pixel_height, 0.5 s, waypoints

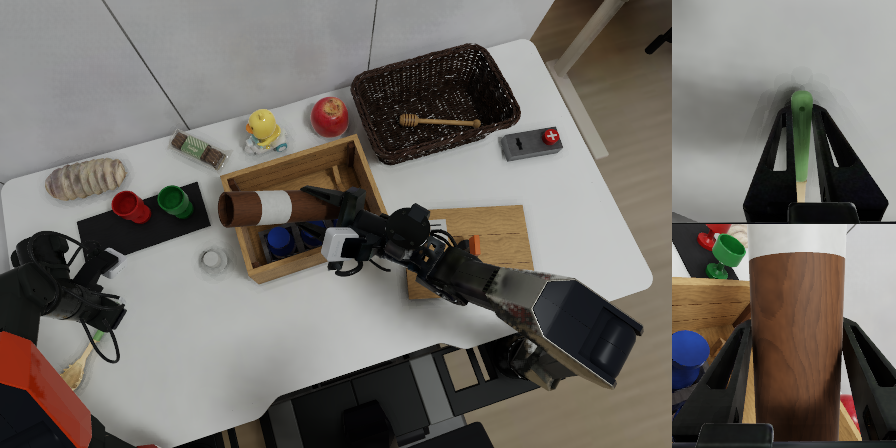R -49 659 216, -90 13 41, 26 -61 75, 50. L -419 838 74, 0 100 0, 90 0 -44, 11. Camera 855, 0 96 27, 100 0 0

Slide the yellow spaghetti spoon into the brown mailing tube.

R305207195500500500458 L092299096511492509489
